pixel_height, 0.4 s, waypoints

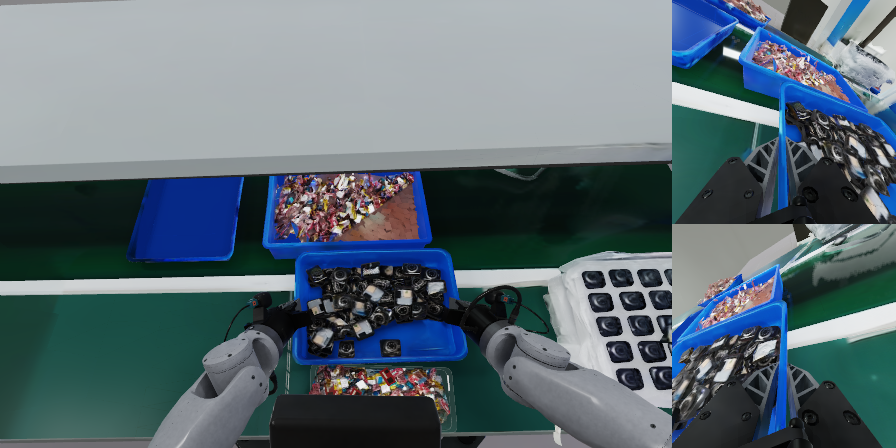R 212 880 454, -28 57 77, 91 42 3, 6. L -106 877 449, 26 56 78, 91 -42 0, 7. Camera 939, -2 80 60, 100 3 0

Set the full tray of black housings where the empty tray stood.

R452302046501501501494 L297305049500500500493
